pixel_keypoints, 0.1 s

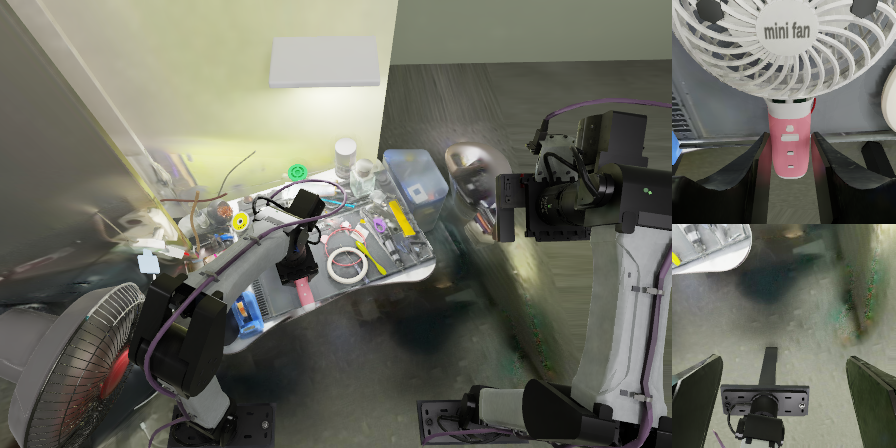R 311 12 623, -1 1 100, 100 -2 1, 87. L -82 124 854, -4 34 94, 94 -31 14, 28. Camera 860, -1 -48 -88

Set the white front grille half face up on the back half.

R732511500655512500717509500 L461569518476583516449597510
